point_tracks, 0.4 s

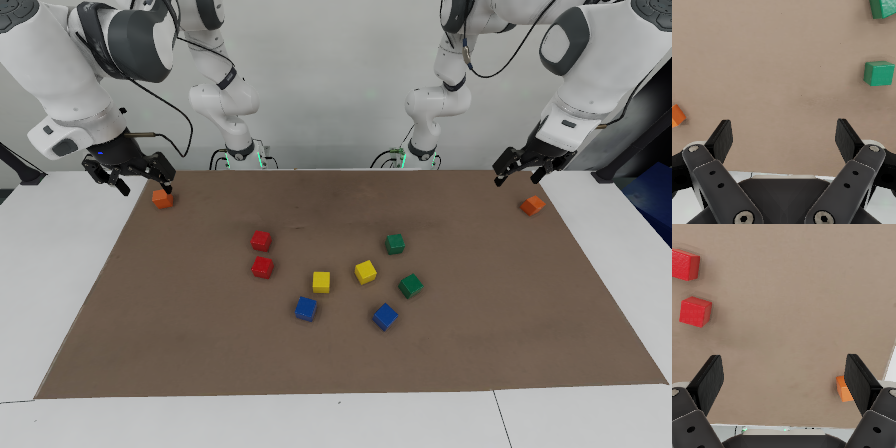R -424 -71 614, -5 58 82, -99 5 -9, 87. L 427 -99 645, 0 54 84, -100 7 -5, 88. Camera 792, 2 -58 -81
0: (117.1, 150.5, 0.516)
1: (174.3, 191.7, 0.619)
2: (124.3, 193.6, 0.609)
10: (547.9, 143.0, 0.543)
11: (492.7, 184.1, 0.642)
12: (536.3, 181.2, 0.647)

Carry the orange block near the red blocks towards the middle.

0: (106.6, 162.6, 0.639)
1: (156.5, 194.1, 0.744)
2: (113.8, 198.9, 0.729)
